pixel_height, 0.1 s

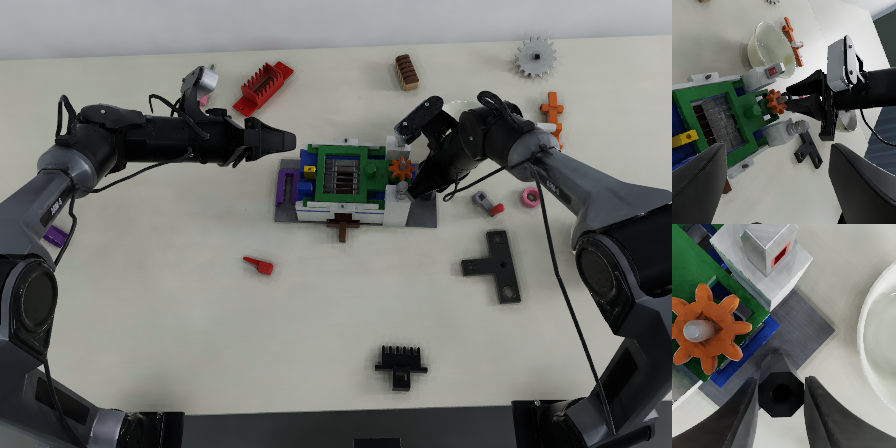R 143 742 410, -15 95 26, 76 -6 65, 26. L -98 612 389, 84 48 25, 54 -74 -40, 60. Camera 830, -2 92 40, 100 2 0

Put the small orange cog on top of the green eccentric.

R423188081492503502474 L275142217500500500499
